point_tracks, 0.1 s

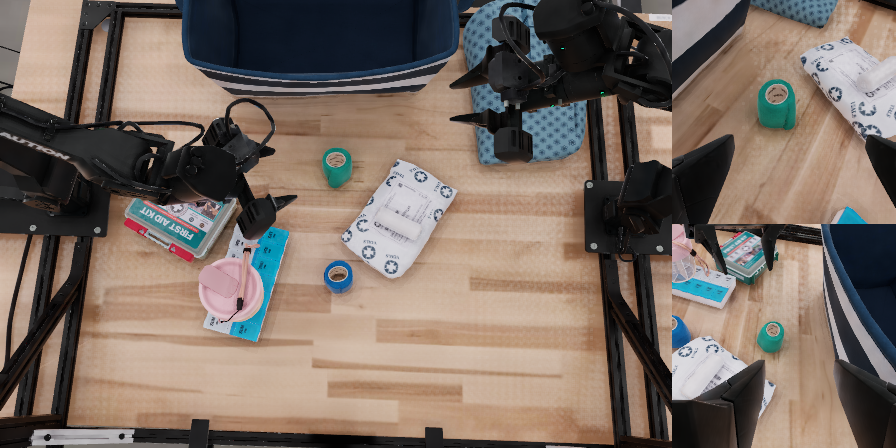R 165 -162 815, -77 6 64, 1 -99 12, 41. L -87 -74 924, 75 -12 65, 42 85 -32, 80. Camera 1002, 0 -27 -96
0: (550.0, 83.3, 0.738)
1: (460.7, 124.4, 0.811)
2: (460.3, 80.1, 0.818)
10: (207.7, 181.1, 0.846)
11: (291.4, 202.7, 0.908)
12: (265.5, 148.3, 0.940)

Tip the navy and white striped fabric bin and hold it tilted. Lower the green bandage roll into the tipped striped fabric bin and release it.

0: (541.9, 70.5, 0.728)
1: (456.5, 115.0, 0.809)
2: (454.9, 70.7, 0.814)
10: (221.8, 180.0, 0.847)
11: (302.0, 200.5, 0.916)
12: (272.7, 148.0, 0.947)
